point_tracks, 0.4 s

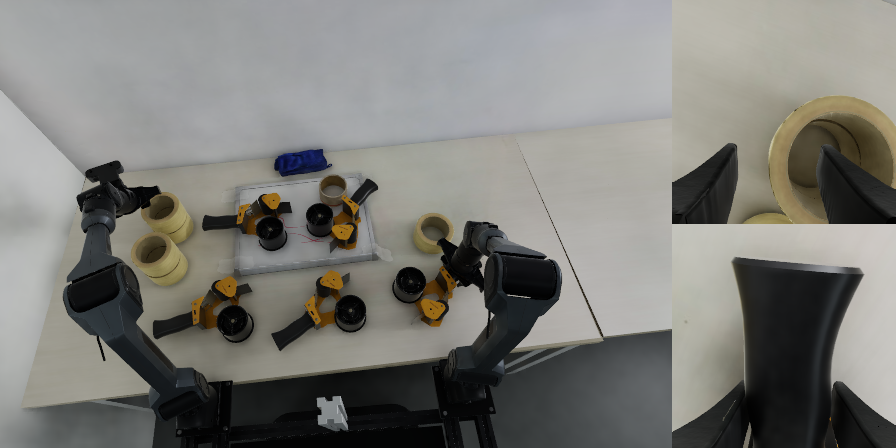R 319 137 1033, 1 51 86, 55 71 -43, 46. L -526 -52 1012, -18 6 98, 91 -37 19, 45. Camera 1001, -2 -50 -87
0: (467.8, 255.2, 0.930)
1: (446.8, 265.7, 1.047)
2: (463.7, 284.6, 1.019)
10: (118.2, 198.6, 0.894)
11: (147.7, 199.8, 1.018)
12: (122.8, 208.7, 1.006)

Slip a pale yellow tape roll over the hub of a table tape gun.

0: (467.8, 255.2, 0.930)
1: (452.6, 272.2, 1.037)
2: (457.7, 277.9, 1.029)
10: (123.3, 203.4, 0.909)
11: (152.1, 204.1, 1.033)
12: (127.0, 213.1, 1.020)
